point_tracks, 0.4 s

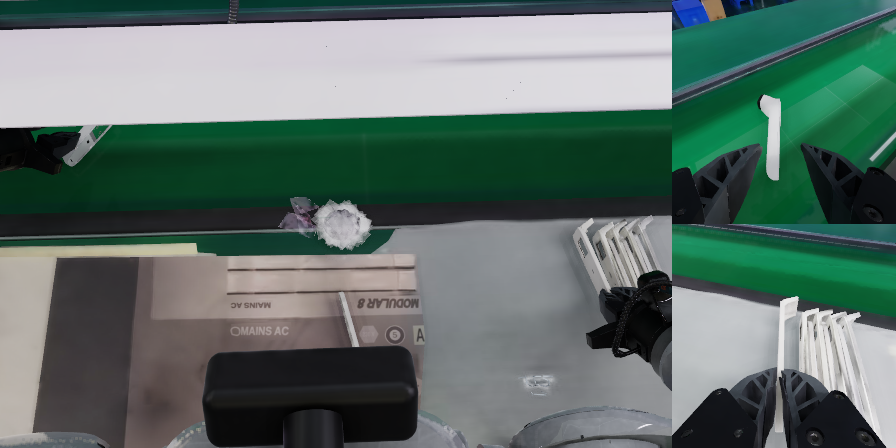R 356 96 1083, -20 -33 92, 96 -26 11, 5. L -376 -128 1142, 39 -25 89, 84 50 -22, 38. Camera 1072, 0 -41 -91
0: (662.2, 340.2, 0.972)
1: (601.9, 300.5, 1.082)
2: (619.3, 295.5, 1.084)
10: (-5.2, 145.1, 1.036)
11: (77.1, 140.3, 1.136)
12: (44.5, 120.0, 1.149)

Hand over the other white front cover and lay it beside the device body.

0: (629.1, 317.5, 0.941)
1: (557.9, 286.0, 1.046)
2: (570.6, 278.2, 1.050)
10: (19.8, 172.7, 1.022)
11: (104.4, 172.3, 1.117)
12: (79.0, 148.9, 1.132)
